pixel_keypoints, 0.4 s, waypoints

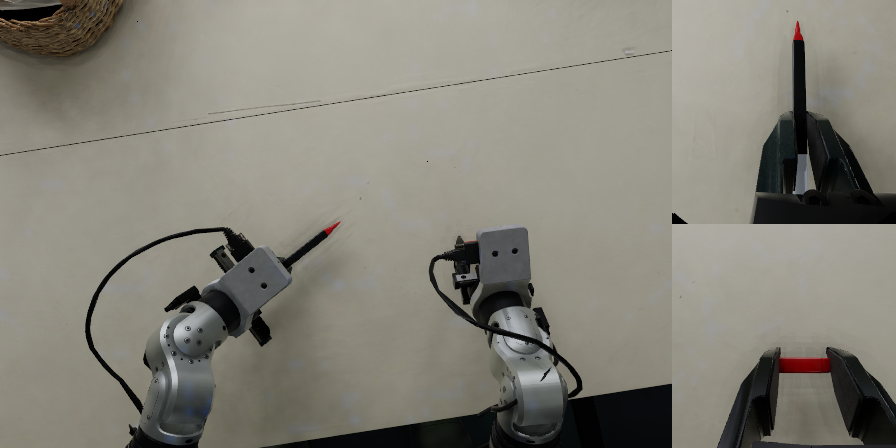R 165 21 818, -9 -65 76, 99 -13 1, 34. L -64 51 815, 54 -39 74, 62 78 -4, 9. Camera 853, 0 -5 -100

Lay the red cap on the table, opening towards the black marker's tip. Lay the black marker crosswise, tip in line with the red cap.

R658663497623548498639544497 L383651500462598498453576498
